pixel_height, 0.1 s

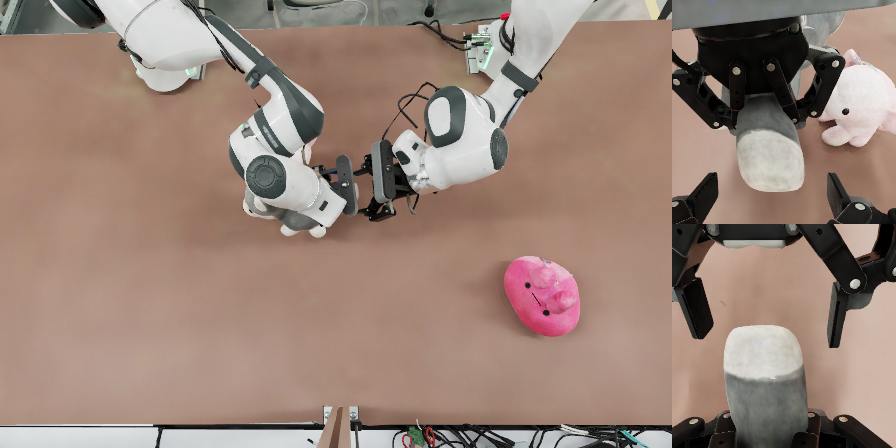R -31 895 384, 29 92 27, 14 24 -96, 40. L 22 866 387, -70 71 9, -6 -18 98, 89. Camera 1041, -3 94 34, 100 3 0

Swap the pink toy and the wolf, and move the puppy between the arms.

R334200147500500500462 L350196166499500500499
